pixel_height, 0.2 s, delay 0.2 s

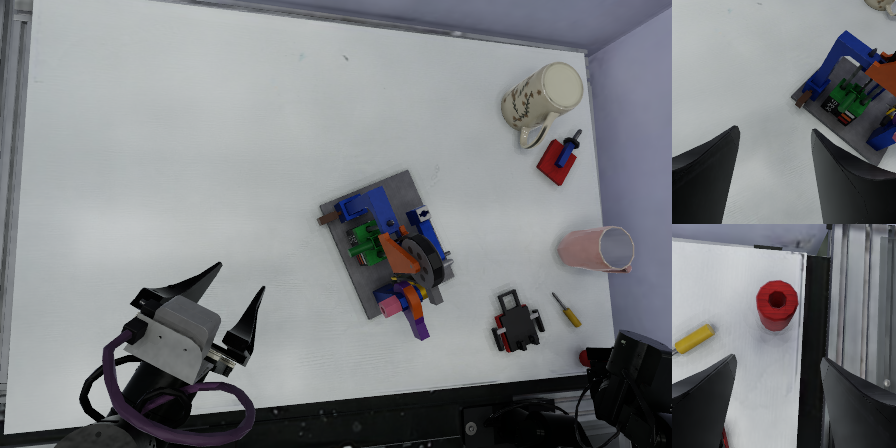R 646 604 -182, 81 59 3, 7 -5 -100, 62. L -6 453 -11, 48 21 86, 88 -19 -44, 53. Camera 700, 23 97 12, 97 -23 0

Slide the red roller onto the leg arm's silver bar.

R613372102508507488501 L236282248500500500501
